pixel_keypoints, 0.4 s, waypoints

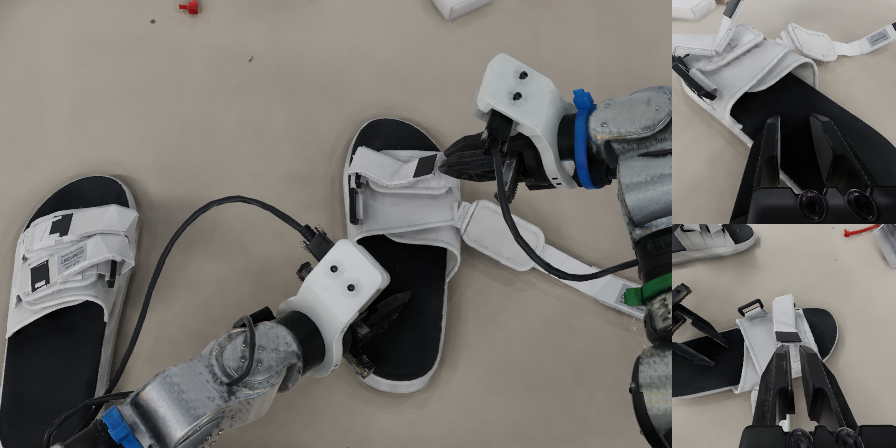R 102 -52 660, -74 5 67, 33 -84 43, 8. L 48 56 675, 68 -32 66, 65 68 -35, 23. Camera 661, 0 -45 -89

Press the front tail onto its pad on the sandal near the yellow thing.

R737387511603427511610394508 L453704525563656529528599531
